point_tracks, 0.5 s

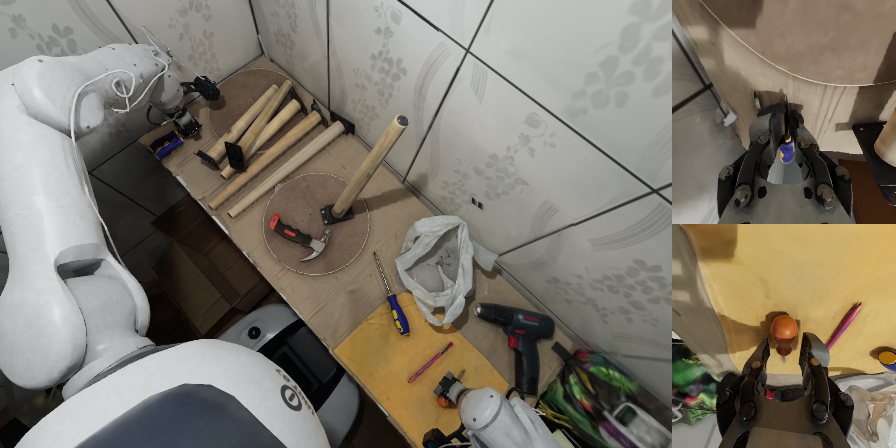R 265 386 741, 0 28 96, -75 -64 19, 42. L -415 -267 928, -6 22 97, 68 72 -12, 4. Camera 840, 0 -29 -96
0: (471.7, 404.6, 0.626)
1: (461.7, 401.1, 0.735)
2: (439.7, 381.1, 0.747)
10: (174.8, 107.8, 0.811)
11: (195.1, 134.5, 0.926)
12: (189.8, 128.7, 0.929)

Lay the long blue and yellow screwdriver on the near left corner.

0: (471.6, 404.0, 0.628)
1: (454.1, 393.8, 0.741)
2: (447.1, 387.5, 0.745)
10: (175.3, 108.4, 0.813)
11: (197.2, 136.8, 0.927)
12: (188.5, 127.4, 0.932)
